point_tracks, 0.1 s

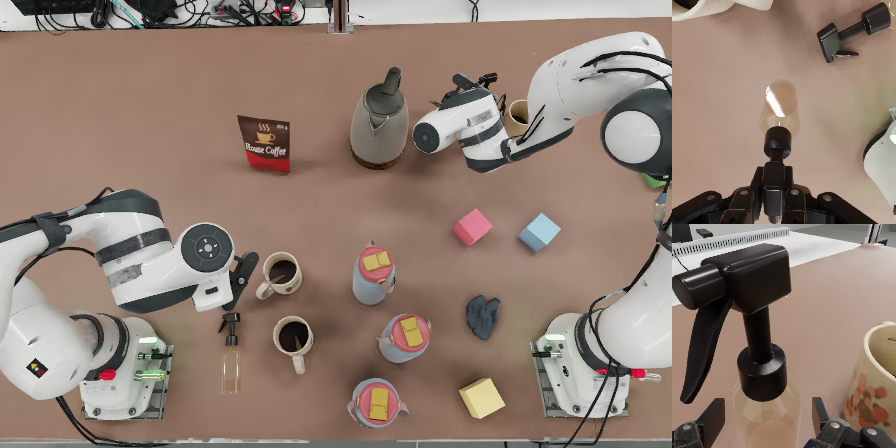R 394 -331 1169, 56 -41 72, 76 60 -25, 73. L -303 94 905, -35 17 92, -41 86 -32, 15. Camera 1036, -2 -36 -93
0: (462.6, 114.9, 1.083)
1: (463.5, 96.4, 1.181)
2: (491.6, 114.0, 1.158)
10: (198.4, 262.8, 0.795)
11: (191.3, 274.9, 0.900)
12: (199.7, 260.3, 0.911)

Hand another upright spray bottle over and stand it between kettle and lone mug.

0: (460.5, 116.3, 1.072)
1: (461.7, 97.5, 1.169)
2: (489.9, 115.3, 1.146)
10: (195.6, 260.7, 0.780)
11: (190.6, 270.2, 0.887)
12: (195.5, 261.7, 0.893)
